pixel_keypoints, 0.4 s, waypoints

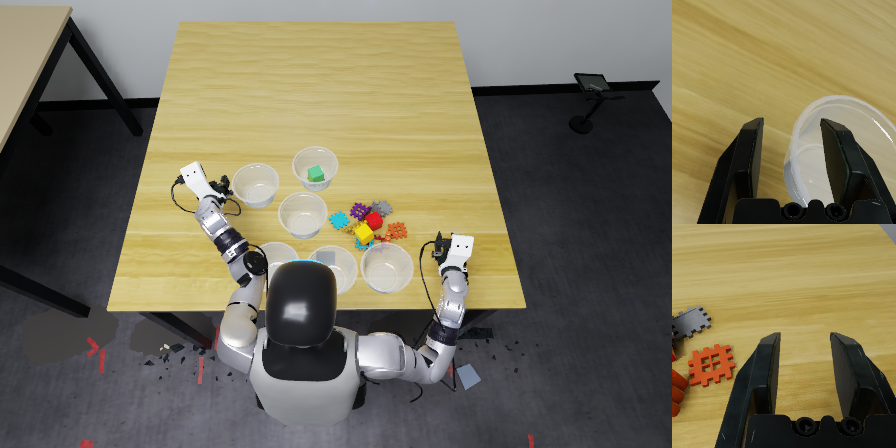R 291 31 1000, 9 -72 69, 99 10 -3, 30. L -328 -122 1061, -9 -57 82, 91 -38 -16, 35. Camera 1028, 1 -46 -89

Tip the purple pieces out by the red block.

R614572500599516500620519500 L376468499393429499373442499
